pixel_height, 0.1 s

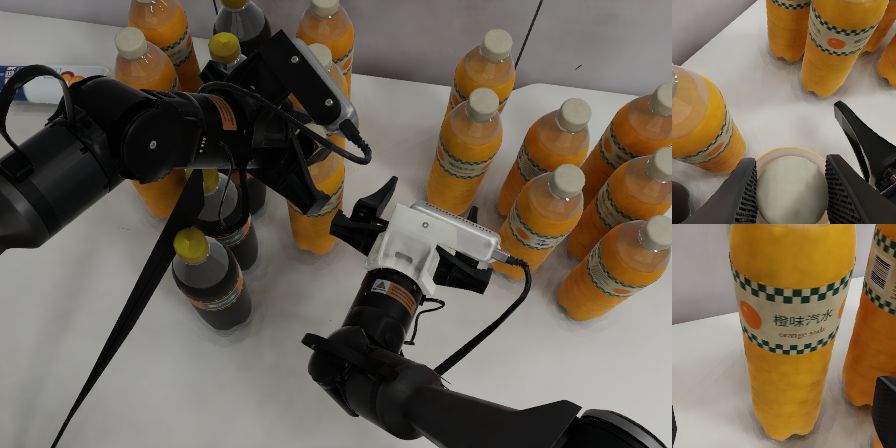R 99 715 297, 37 37 85, 92 -1 -40, 83. L -24 607 321, 54 76 37, 58 -2 -81, 30. Camera 865, 0 93 36, 100 0 0

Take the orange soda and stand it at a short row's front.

R432199154501504499499 L308130255501498501487
